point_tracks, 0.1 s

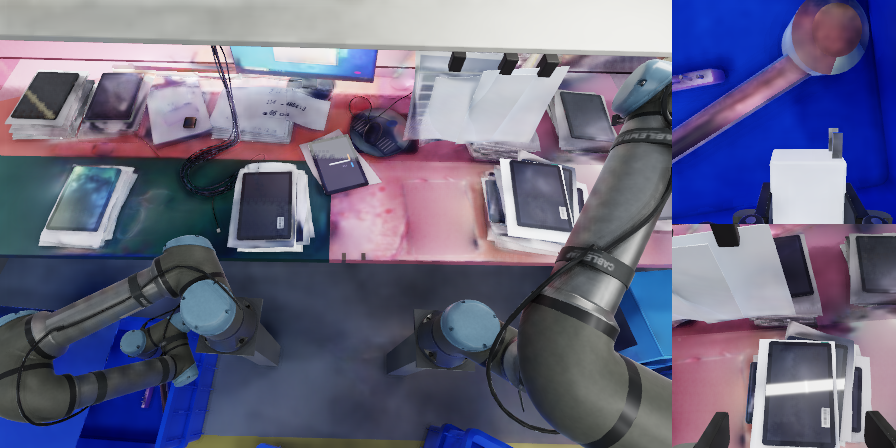R 605 -204 691, 2 -5 100, 100 9 -2, 88. L -636 514 1342, -2 46 89, 24 -86 45, 45. Camera 1790, 2 -46 -89
0: (697.1, 105.1, 0.571)
1: (608.9, 120.6, 0.692)
2: (662.9, 124.9, 0.690)
10: (160.2, 351.5, 1.235)
11: (177.3, 346.9, 1.356)
12: (169.7, 364.2, 1.327)

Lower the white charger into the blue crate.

10: (167.2, 353.3, 1.288)
11: (180.9, 353.8, 1.400)
12: (178.1, 360.1, 1.389)
